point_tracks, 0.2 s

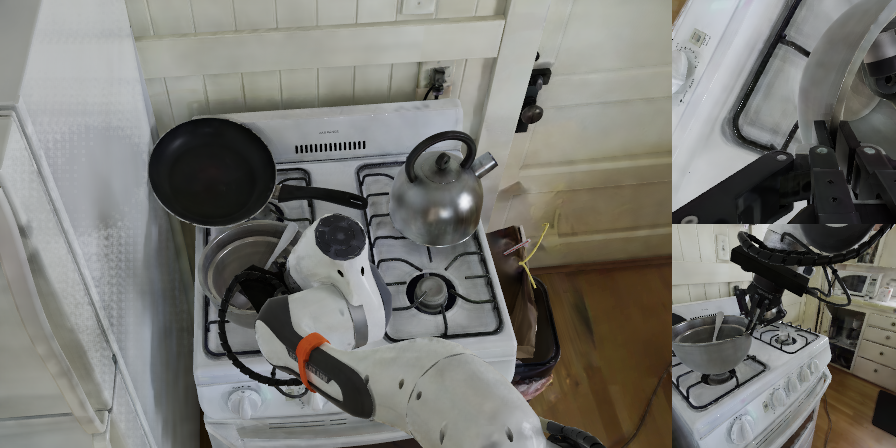R -79 136 1265, -25 35 90, -55 -82 17, 9. Camera 1220, 0 -62 -78
0: (304.8, 283.7, 1.157)
1: (294.7, 310.2, 1.263)
2: (285.7, 296.1, 1.267)

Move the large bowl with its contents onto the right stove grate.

0: (307.8, 287.3, 1.147)
1: (295.5, 307.7, 1.257)
2: (289.3, 297.6, 1.259)
